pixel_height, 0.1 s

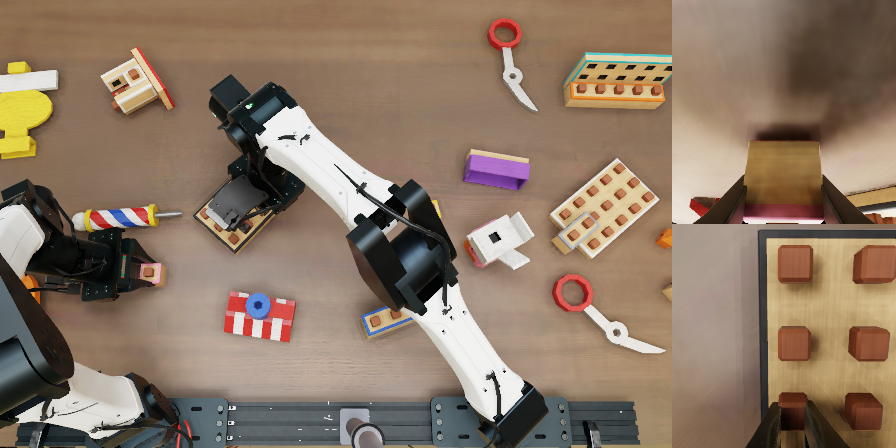R -110 864 296, -16 97 -20, -75 1 66, 13. L -284 868 186, 51 86 2, -2 -1 100, 31. Camera 896, 1 96 29, 100 -1 0

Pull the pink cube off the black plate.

R263208029499500500487 L150274022500501500485
